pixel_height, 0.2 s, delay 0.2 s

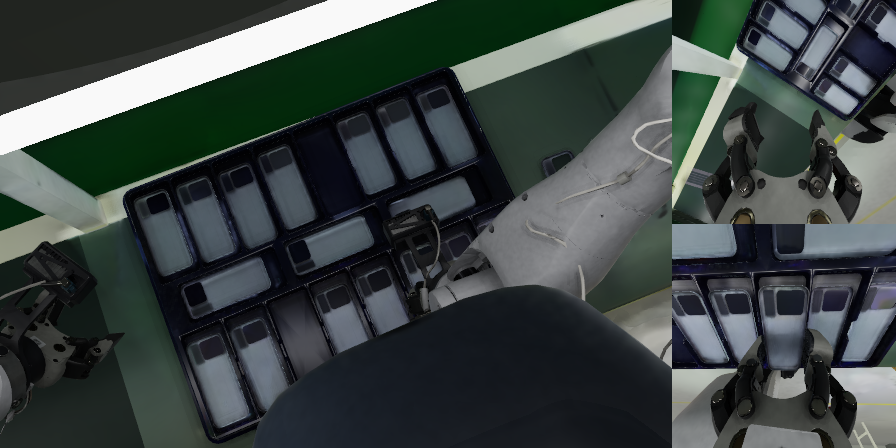R 141 932 92, -8 98 19, 93 0 38, 52. L -299 793 37, 26 88 40, 83 1 -56, 67. Camera 1003, 0 98 20, 100 0 0

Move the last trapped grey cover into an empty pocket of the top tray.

R434288071500501500487 L066333207501494498501
